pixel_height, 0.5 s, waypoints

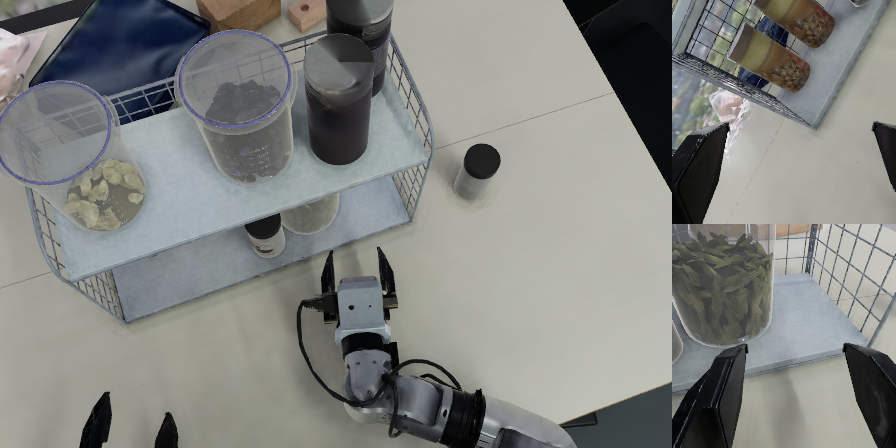R 24 783 241, -6 23 97, 100 -4 7, 53. L -210 730 52, 0 23 97, 57 80 -18, 79. Camera 846, 0 94 34, 100 0 0

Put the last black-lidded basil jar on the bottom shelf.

R492212064500490505501 L137414116500500500501
